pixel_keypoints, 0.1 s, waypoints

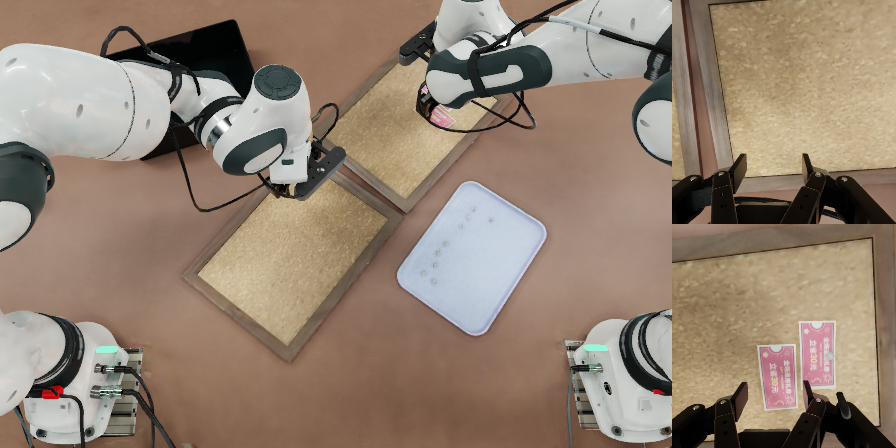R 231 -267 1152, 2 34 94, 74 -64 22, 65. L -84 -89 1068, 1 35 94, -68 69 -25, 65. Camera 1038, -1 -34 -94

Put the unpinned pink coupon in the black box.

R624290482600353484624323483 L456398500446460499476416501
